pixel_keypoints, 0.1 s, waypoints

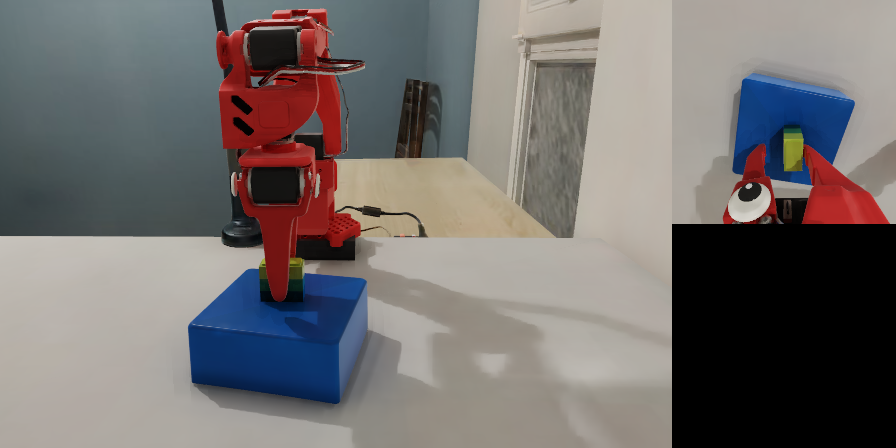R -39 35 376, 1 95 30, 4 -30 95, 29. Camera 215, -1 -96 -30

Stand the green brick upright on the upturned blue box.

R438275494442552489452514502
